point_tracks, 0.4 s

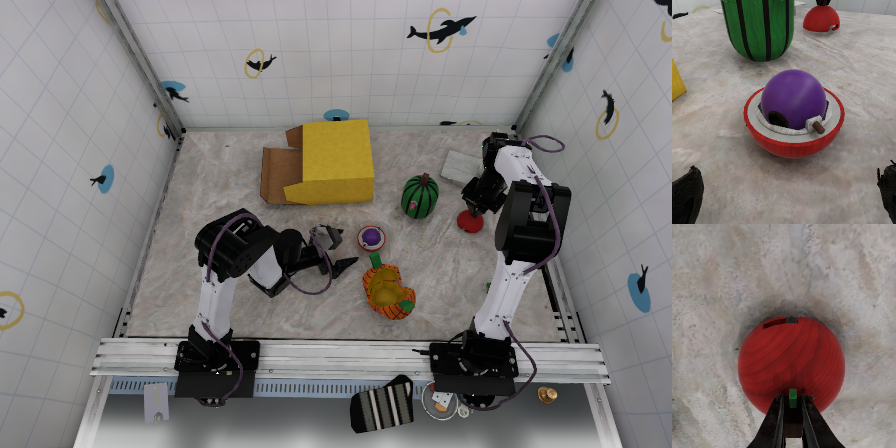R 388 -33 1031, 2 53 85, 74 56 -37, 9. L 28 60 1011, 89 -23 40, 41 78 -47, 91. Camera 946, -3 -50 -87
0: (489.4, 185.9, 0.929)
1: (470.6, 209.4, 1.037)
2: (479.8, 215.2, 1.026)
10: (305.7, 257.5, 0.963)
11: (355.1, 262.8, 0.985)
12: (337.7, 230.0, 1.037)

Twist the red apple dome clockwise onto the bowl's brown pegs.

0: (475.0, 184.2, 0.874)
1: (458.1, 209.6, 0.981)
2: (464.7, 213.8, 0.974)
10: (305.8, 257.5, 0.963)
11: (355.2, 263.0, 0.984)
12: (337.8, 230.0, 1.037)
